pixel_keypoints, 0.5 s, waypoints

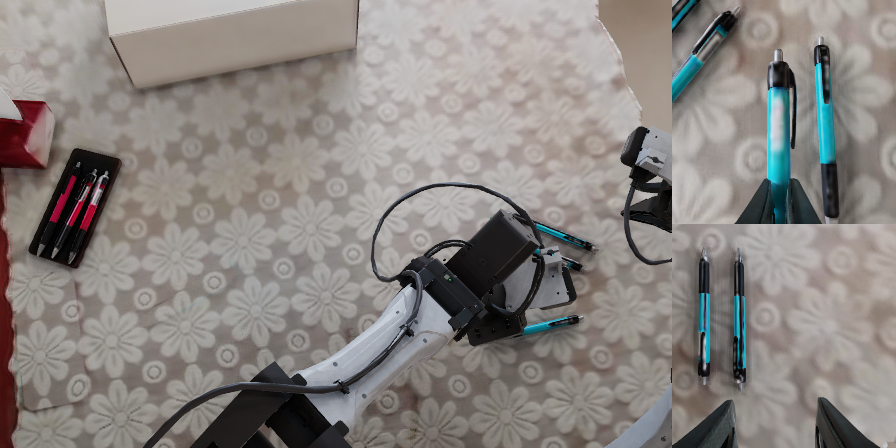R 378 -30 888, -45 9 89, 41 -86 30, 40. L 222 101 907, 55 17 82, 20 92 -32, 9. Camera 951, 0 -32 -95

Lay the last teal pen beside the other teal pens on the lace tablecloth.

R875444500791496499806432501 L651608528688627527684605523
